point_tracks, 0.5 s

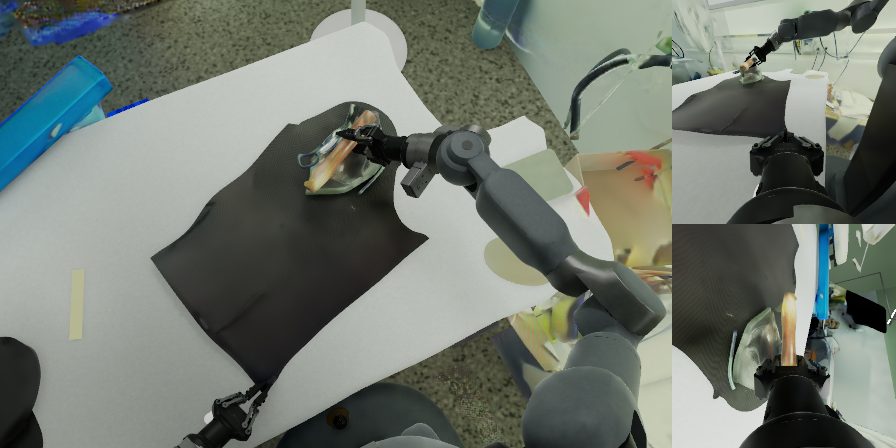R 16 -180 1190, -74 -22 64, -44 -55 -70, 32. L -134 317 1106, 59 -46 66, 74 64 -21, 9. Camera 1159, 0 -31 -95
0: (388.1, 147.3, 1.113)
1: (348.5, 147.7, 1.208)
2: (337.9, 131.4, 1.171)
10: (224.9, 426.1, 1.026)
11: (273.8, 389.0, 1.103)
12: (263.5, 378.7, 1.109)

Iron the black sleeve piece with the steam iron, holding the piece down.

0: (406.1, 129.7, 1.122)
1: (365.4, 128.3, 1.214)
2: (357.9, 115.9, 1.187)
10: (224.4, 426.8, 1.027)
11: (271.6, 388.3, 1.106)
12: (264.4, 381.2, 1.110)
